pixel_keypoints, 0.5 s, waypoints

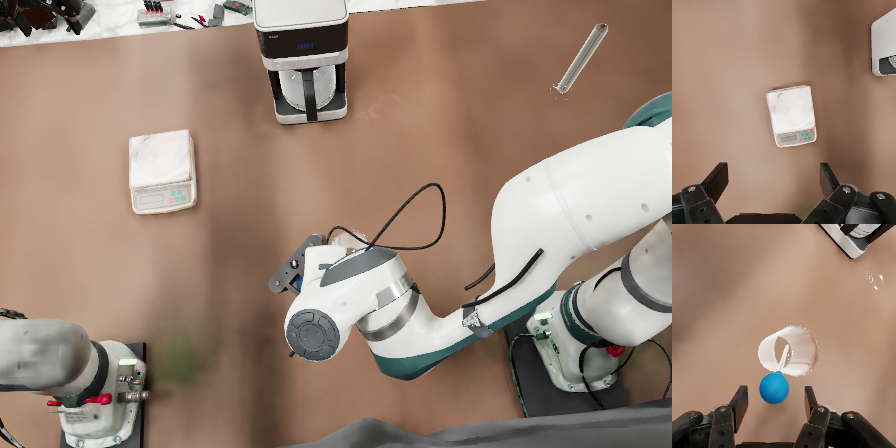R 10 103 935, 12 -10 99, 67 -72 -15, 58. L -509 -348 870, 4 41 91, 100 -2 -4, 88. Camera 1131, -2 -38 -93

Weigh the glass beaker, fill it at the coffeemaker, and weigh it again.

R499595538500583530513563537
